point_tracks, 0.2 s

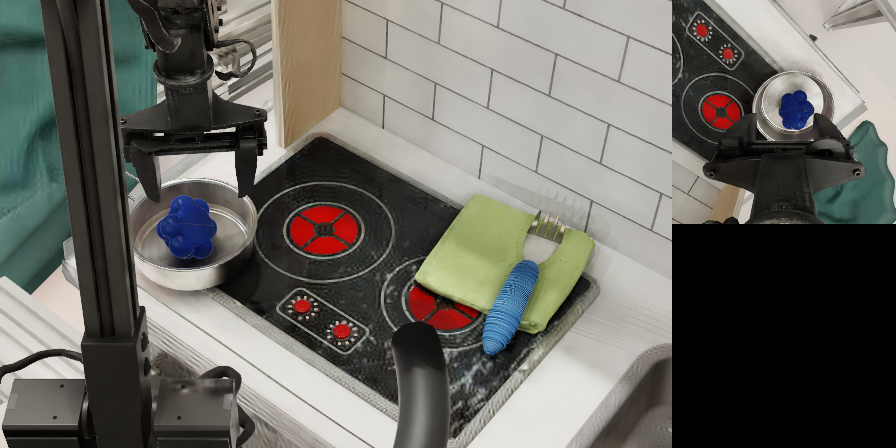R -96 -33 787, 1 69 72, -100 6 -4, 56. Camera 611, 0 -71 -71
0: (179.7, 37.6, 0.701)
1: (253.6, 173.7, 0.789)
2: (144.9, 180.3, 0.785)

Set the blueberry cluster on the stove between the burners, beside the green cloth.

0: (163.6, 40.4, 0.707)
1: (236.8, 174.9, 0.796)
2: (128.7, 183.8, 0.790)
